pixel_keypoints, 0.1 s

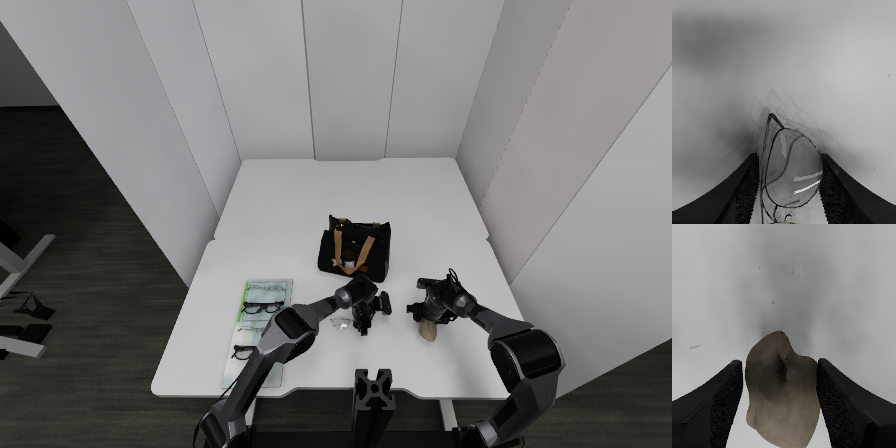R 285 298 944, 5 57 82, 99 10 -12, 52. L 84 331 1009, 2 69 72, 5 72 -69, 41. Camera 973, -2 -69 -72

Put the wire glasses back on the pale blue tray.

R599621500581639499600643501 L527620496526657500524636494
